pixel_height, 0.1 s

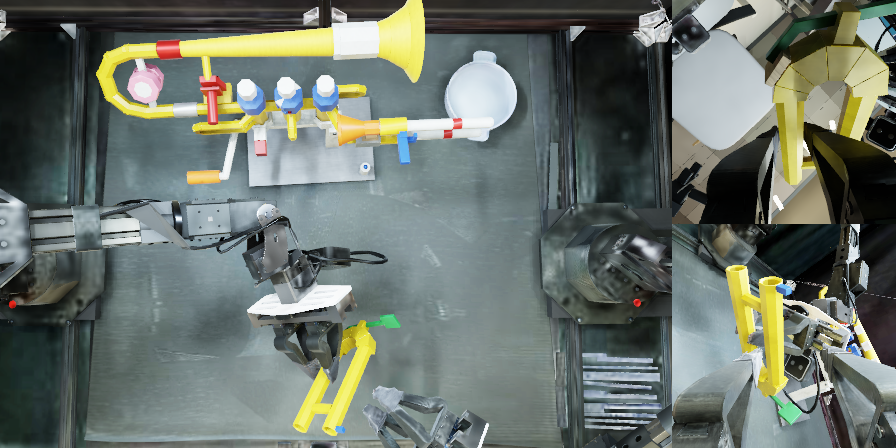R 59 580 -164, -86 19 48, 16 -78 60, 45. L -4 640 -141, 38 28 -88, 76 -63 13, 18. Camera 857, 2 100 8, 100 -2 0

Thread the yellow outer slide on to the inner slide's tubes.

R373411281498499503499 L324373227497503496482
